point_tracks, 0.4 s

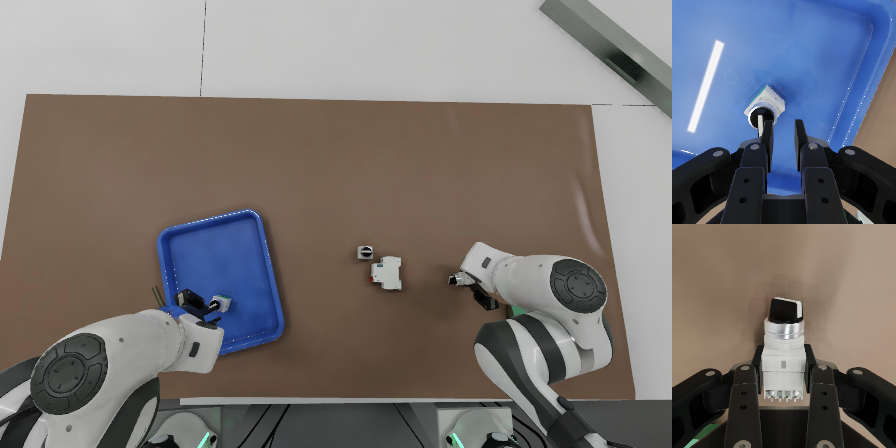R 330 133 717, 2 15 99, -19 -97 15, 33. L -267 199 619, -2 15 99, 47 87 -13, 20. Camera 751, 2 -15 -99
0: (493.2, 279.3, 0.599)
1: (470.8, 288.0, 0.713)
2: (465.3, 266.8, 0.721)
10: (183.7, 327.7, 0.500)
11: (215.9, 324.9, 0.616)
12: (208.2, 308.0, 0.621)

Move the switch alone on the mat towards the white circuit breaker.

0: (493.2, 281.6, 0.602)
1: (467.4, 283.4, 0.719)
2: (465.5, 275.4, 0.722)
10: (183.8, 327.7, 0.500)
11: (215.9, 324.9, 0.616)
12: (208.2, 308.0, 0.621)
